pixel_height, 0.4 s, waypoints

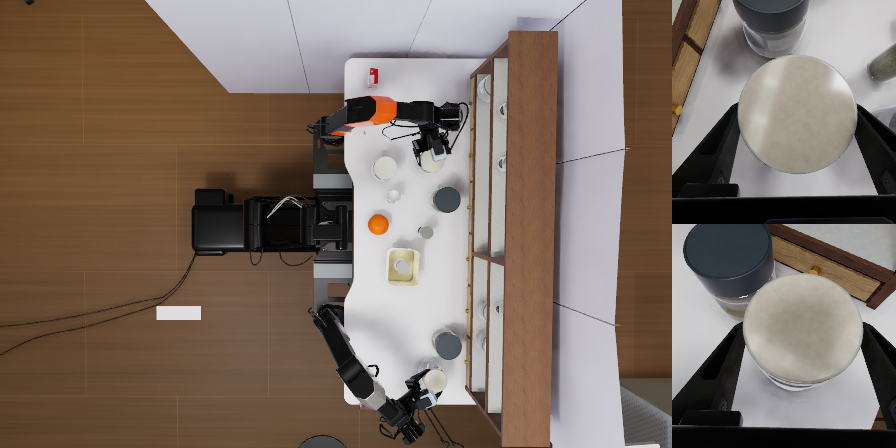R 331 1877 -564, 75 50 42, 49 0 -87, 77. L 321 1866 157, 19 71 -68, -96 -1 -28, 78. Camera 2001, 1 100 -3, 100 -1 0

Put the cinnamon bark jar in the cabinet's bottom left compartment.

R428376131499508500487 L431159136500479499486
